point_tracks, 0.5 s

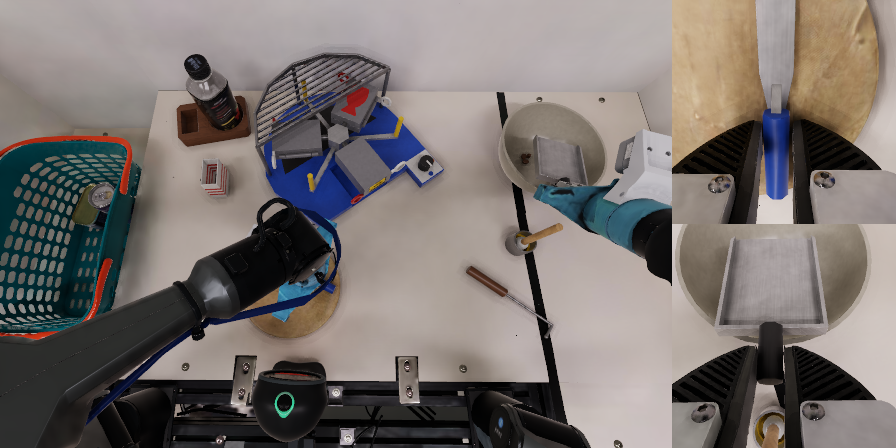R 368 -48 496, 19 -32 93, 95 28 -10, 16. L -44 96 560, -1 30 96, 46 -84 27, 18. Camera 588, 0 -30 -95
0: (616.0, 215.9, 0.385)
1: (555.7, 190.8, 0.498)
2: (578.8, 197.0, 0.494)
10: (306.2, 266.3, 0.446)
11: (316.7, 268.1, 0.565)
12: (306.5, 286.9, 0.555)

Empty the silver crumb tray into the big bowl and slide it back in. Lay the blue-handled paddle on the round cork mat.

0: (586.4, 240.5, 0.372)
1: (538.5, 198.1, 0.476)
2: (553.1, 197.9, 0.473)
10: (305.8, 265.3, 0.438)
11: (319.4, 262.7, 0.559)
12: (304.8, 289.8, 0.546)
